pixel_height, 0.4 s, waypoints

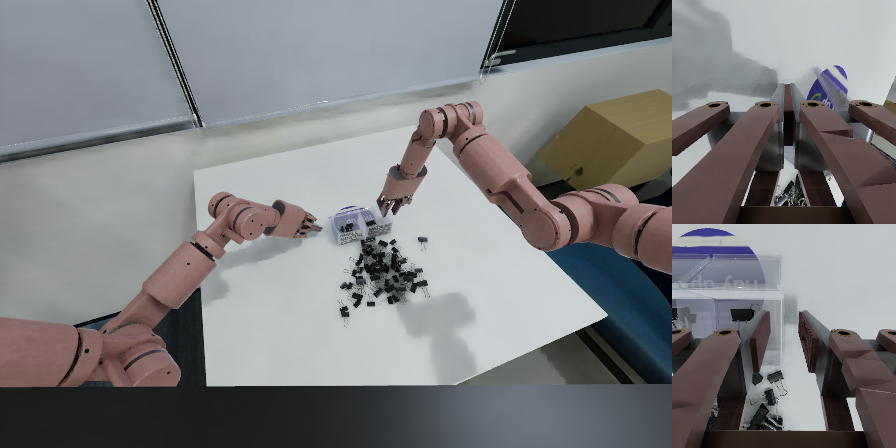R 148 600 572, -7 96 25, 96 0 29, 25. L -59 633 540, 47 74 48, 52 -67 53, 0. Base. Camera 658, 0 75 66, 100 1 0

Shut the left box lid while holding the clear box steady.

R389212055500500500475 L317229021499500501500 B500500500
